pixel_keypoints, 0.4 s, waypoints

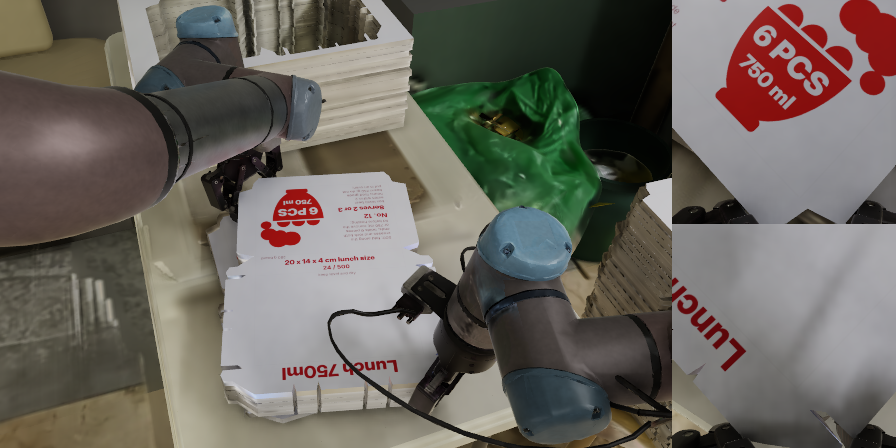R 132 207 803, -12 62 77, 65 -54 54, 71. L -134 -28 1033, 13 77 62, -65 54 -54, 69. Camera 734, 0 -71 -71

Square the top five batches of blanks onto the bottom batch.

R632656512586760512620689511 L393383492391501490430452496
